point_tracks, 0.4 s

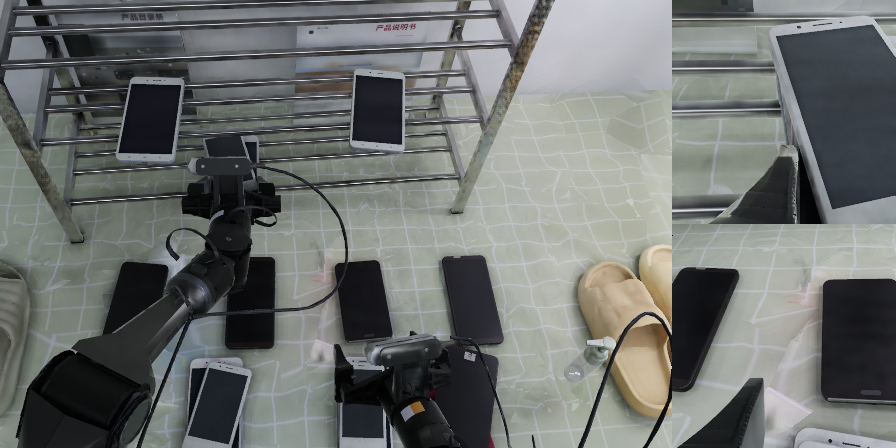R 57 168 851, -26 -45 85, 96 -13 23, 100. L -159 -65 987, -9 -50 86, 100 -1 10, 77. Camera 903, 6 -53 -84
0: (410.8, 410.7, 0.748)
1: (335.3, 356.1, 0.837)
2: (419.6, 340.9, 0.864)
10: (229.9, 220.3, 0.884)
11: (265.1, 182.2, 0.992)
12: (202.6, 182.7, 0.983)

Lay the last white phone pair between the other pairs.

0: (423.0, 353.1, 0.744)
1: (335.7, 310.9, 0.821)
2: (417.0, 288.1, 0.862)
10: (227.2, 217.5, 0.857)
11: (258.2, 177.2, 0.963)
12: (204.6, 177.9, 0.956)
